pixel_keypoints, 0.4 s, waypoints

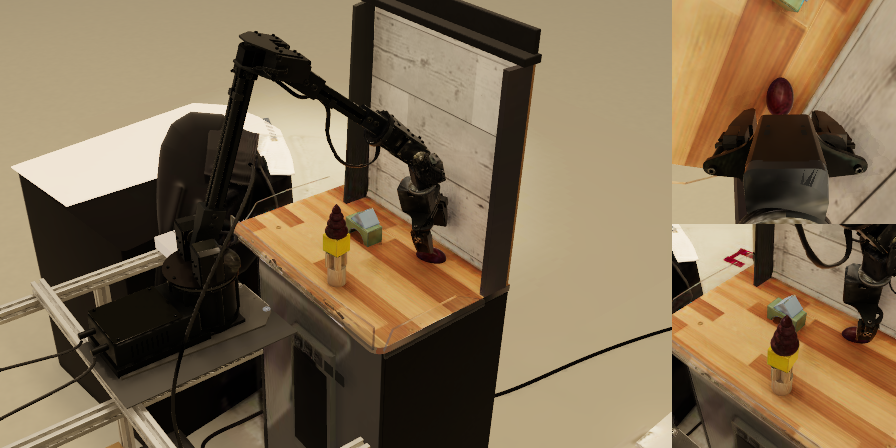R 147 13 1350, 23 71 66, 40 -69 60, 51. Camera 775, 0 -85 -53

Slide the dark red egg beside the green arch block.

R580451515584562513599511515
